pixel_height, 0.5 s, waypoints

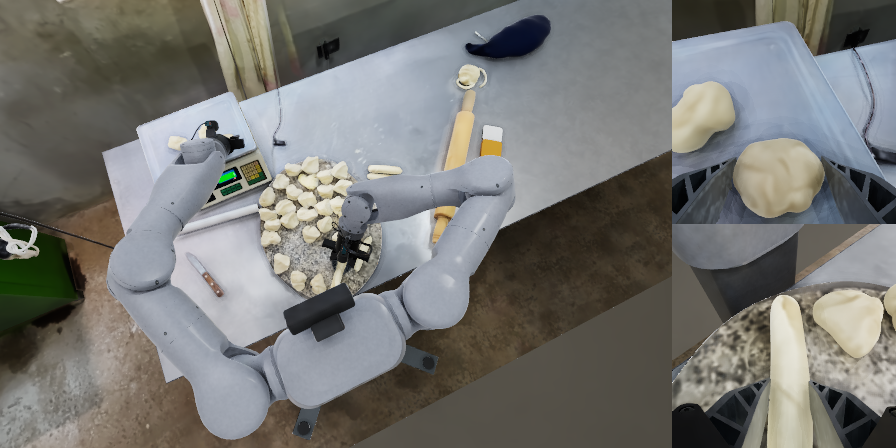R 5 1006 137, -22 77 -60, -94 0 34, 21. L -347 913 530, -8 75 66, 99 0 12, 57. Camera 1044, -1 96 27, 100 1 0

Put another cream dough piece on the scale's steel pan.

R340272034499500500490 L228141127500500500484
